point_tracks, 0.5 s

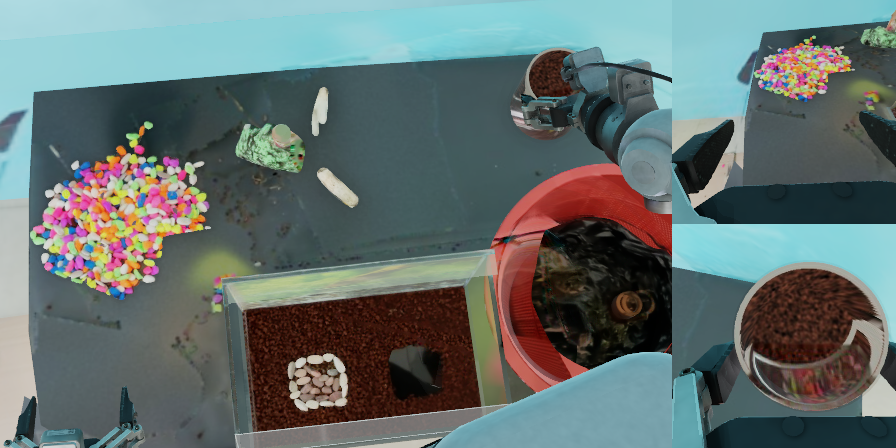R 289 -178 1342, -17 -33 93, 95 -29 7, 90. L -297 194 1185, -10 -66 75, 99 -11 5, 100. Camera 1338, 0 -24 -97
0: (592.1, 109.9, 1.231)
1: (516.0, 100.8, 1.338)
2: (594.3, 77.4, 1.346)
10: (71.2, 478.0, 1.095)
11: (132.4, 385.2, 1.187)
12: (28.4, 396.9, 1.182)

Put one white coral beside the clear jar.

0: (600.9, 97.3, 1.191)
1: (518.4, 90.4, 1.299)
2: (606.9, 65.0, 1.307)
